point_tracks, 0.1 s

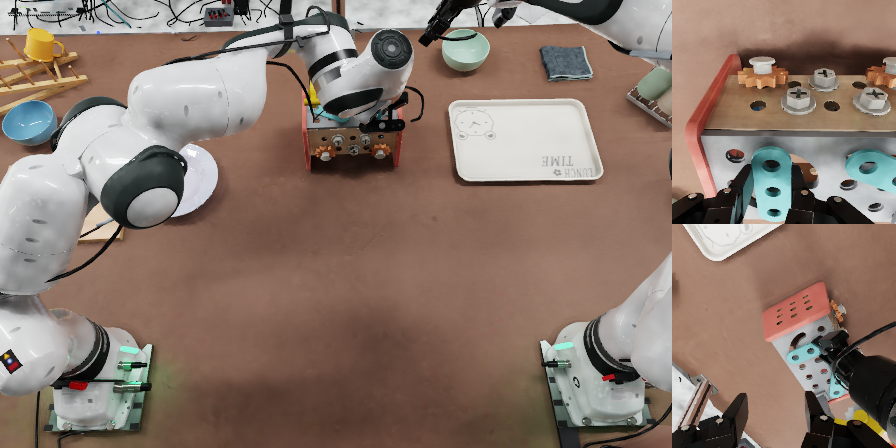R 192 -395 955, -35 27 90, -42 82 -40, 52. L 93 -273 1109, 0 4 100, -100 3 0, 34. Camera 1049, -2 -44 -90
0: (464.3, -10.4, 0.847)
1: (435.4, 20.4, 0.969)
2: (423.6, 43.2, 0.941)
10: (379.7, 93.3, 0.989)
11: (363.7, 109.8, 1.109)
12: (386.3, 109.0, 1.109)

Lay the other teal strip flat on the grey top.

0: (464.3, -10.4, 0.847)
1: (435.4, 20.4, 0.970)
2: (423.6, 43.2, 0.941)
10: (379.7, 93.3, 0.989)
11: (369.8, 109.6, 1.109)
12: (380.3, 109.2, 1.109)
